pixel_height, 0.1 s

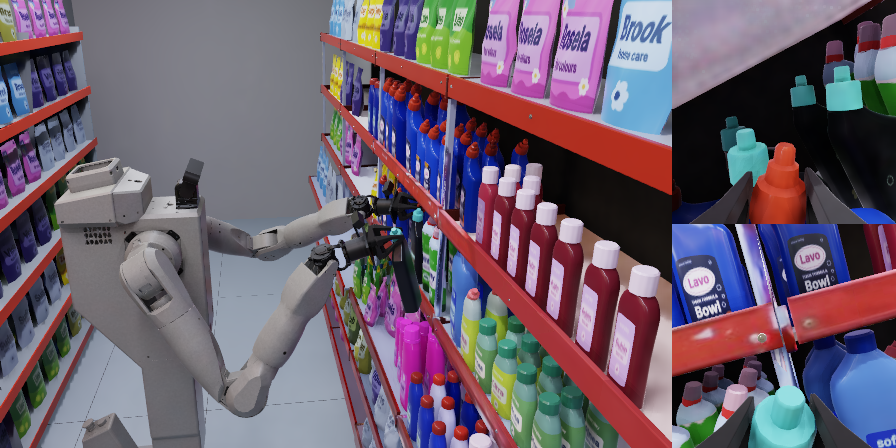R 168 565 1467, 94 -35 0, 10 27 -96, 34. L 279 617 1862, 90 -15 -40, -28 50 -82, 31. Base. Camera 811, 0 34 94, 100 0 0

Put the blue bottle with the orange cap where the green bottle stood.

R399234246500500500466 L418203201498494499469 B500500500
